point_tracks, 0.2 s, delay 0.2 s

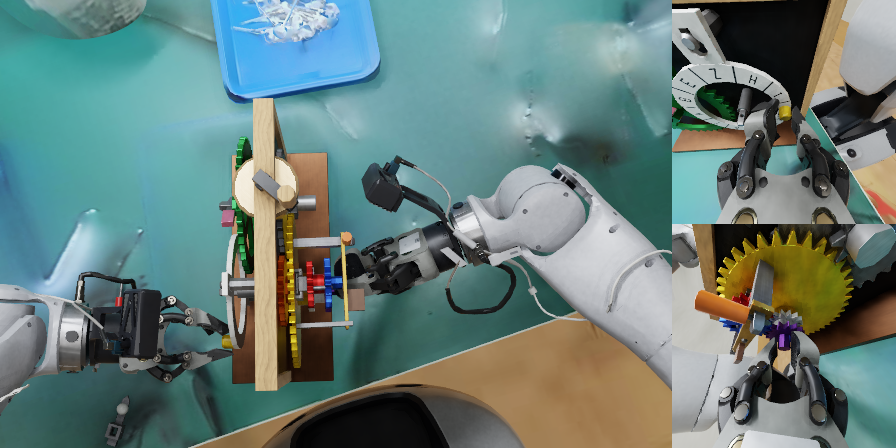R 7 73 819, -92 38 13, -3 -38 92, 18. L -131 137 804, 97 6 23, -2 98 -19, 15. Camera 946, 0 -18 -98
0: (436.8, 247.9, 0.804)
1: (342.9, 293.4, 0.802)
2: (341.7, 278.6, 0.837)
10: (115.7, 339.4, 0.776)
11: (222.6, 357.4, 0.800)
12: (224.1, 326.4, 0.807)

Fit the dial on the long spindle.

0: (436.9, 247.9, 0.804)
1: (342.9, 292.7, 0.804)
2: (341.8, 279.3, 0.835)
10: (115.8, 339.3, 0.780)
11: (222.6, 350.7, 0.805)
12: (223.5, 333.3, 0.809)
